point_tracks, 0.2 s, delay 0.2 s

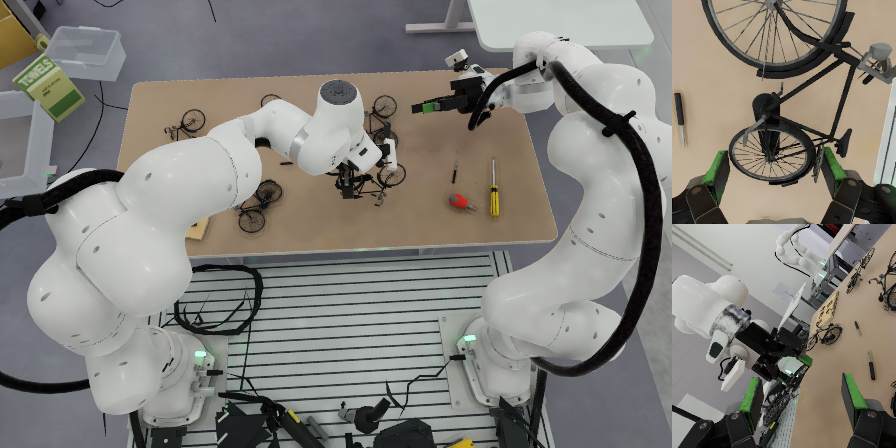R 213 -295 1075, -96 24 -12, -18 -25 95, 67. L 31 -110 1082, 8 39 92, 2 92 -40, 76. Camera 1028, 0 -41 -91
0: (462.0, 99.8, 1.090)
1: (425.2, 109.0, 1.034)
2: (412.7, 109.4, 1.117)
10: (345.5, 156.3, 0.972)
11: (348.6, 198.1, 1.063)
12: (347.4, 165.4, 1.101)

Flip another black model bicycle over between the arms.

0: (450.3, 95.8, 1.072)
1: (408.5, 104.8, 1.040)
2: (403.9, 106.5, 1.075)
10: (321.6, 145.0, 0.967)
11: (352.5, 172.1, 1.050)
12: (342.0, 158.1, 1.079)
